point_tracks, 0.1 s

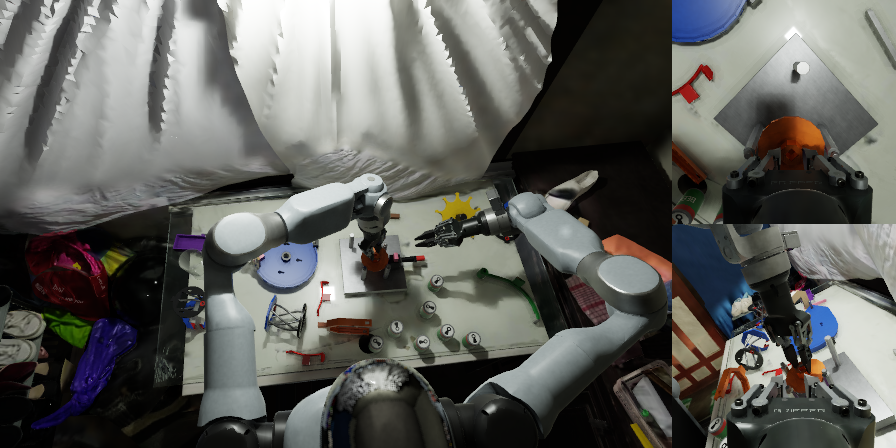R 234 50 1127, -91 28 32, 9 -61 79, 25. L 116 96 1207, 13 54 83, 64 -68 35, 26. Camera 1230, 0 -46 -89
0: (461.0, 229.9, 1.089)
1: (419.1, 246.6, 1.109)
2: (417.9, 236.5, 1.145)
10: (372.2, 234.9, 1.107)
11: (378.8, 250.1, 1.215)
12: (369.7, 260.9, 1.199)

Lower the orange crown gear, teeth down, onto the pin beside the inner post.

0: (461.0, 230.0, 1.089)
1: (419.1, 246.7, 1.110)
2: (417.9, 236.6, 1.145)
10: (372.2, 234.4, 1.109)
11: (376.2, 252.6, 1.212)
12: (372.5, 257.4, 1.205)
